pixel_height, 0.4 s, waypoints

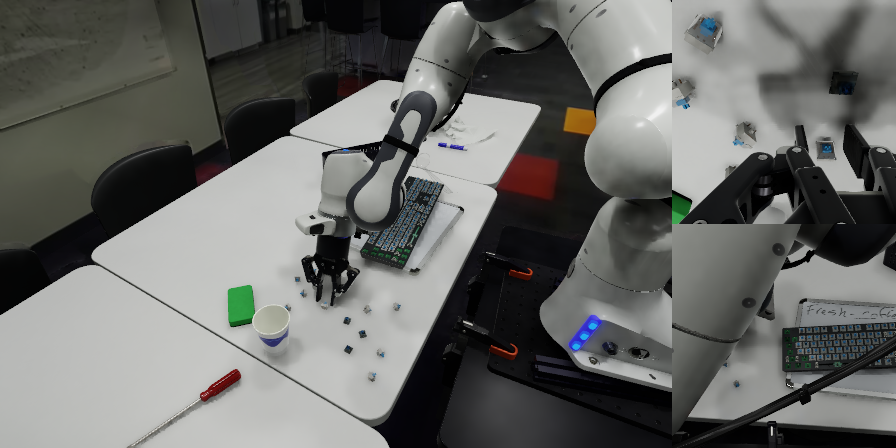R -37 674 602, -14 93 -33, 92 0 -39, 34. Camera 689, -1 60 80, 100 2 0

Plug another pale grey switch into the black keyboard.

R328297018501499499499
